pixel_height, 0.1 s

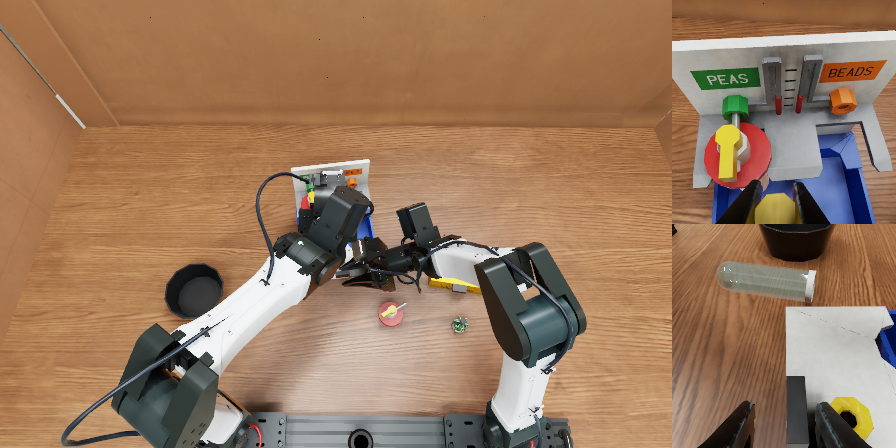R 19 848 318, -90 42 -11, -12 0 99, 32. L -20 718 409, -1 61 79, 100 0 2, 17. Camera 923, -1 89 46, 100 1 0

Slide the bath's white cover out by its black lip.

R354266094503500504501 L332215185497500503486
